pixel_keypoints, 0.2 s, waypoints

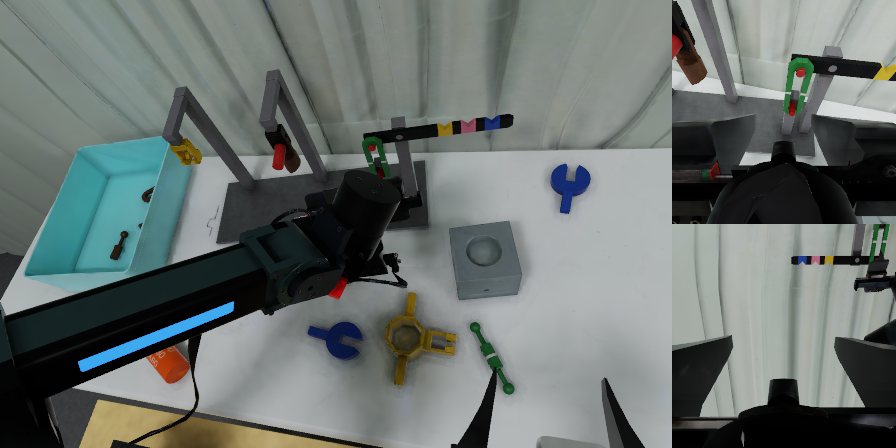R 185 144 387, 18 -85 50, -95 -2 30, 85. L 38 -53 633, 18 -47 86, 94 -17 -29, 56. Camera 705, -26 -49 -84

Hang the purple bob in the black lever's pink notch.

R720915500 L478526505521464515479510522
